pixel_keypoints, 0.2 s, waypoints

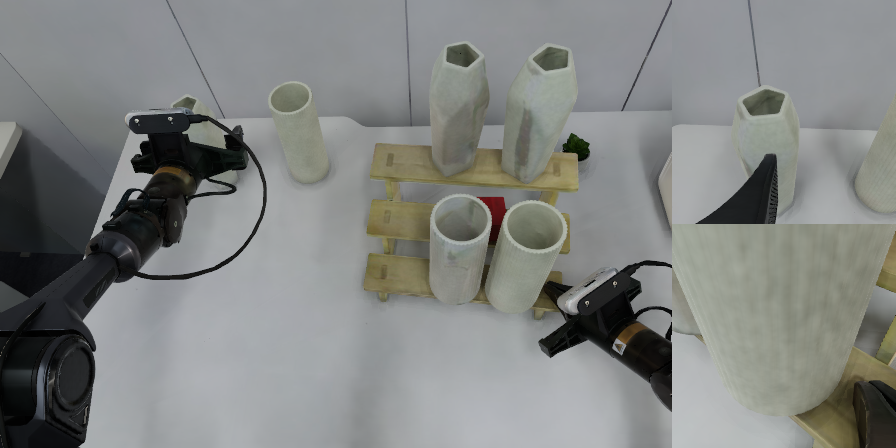R 327 101 817, -38 -37 85, 84 -53 14, 0. L -200 -133 825, 9 -59 80, 99 -4 -14, 98. Camera 862, -14 -50 -86

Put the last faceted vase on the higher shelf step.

R782678510714626516724616516 L329422533390363537315376533
